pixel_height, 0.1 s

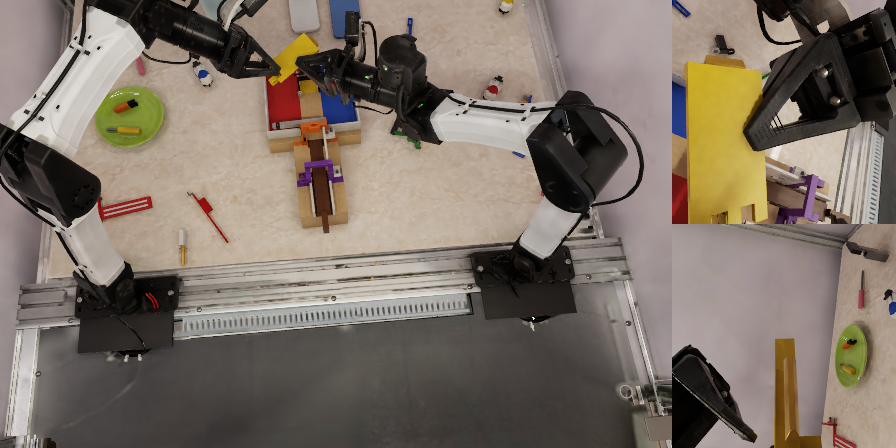R -59 676 489, -92 8 39, 16 97 16, 4. L -115 646 463, 79 61 -1, 41 -55 -73, 40. Camera 912, 0 96 28, 100 0 0

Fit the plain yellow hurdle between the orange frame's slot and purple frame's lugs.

R307074275523478514496 L263066331480503480499
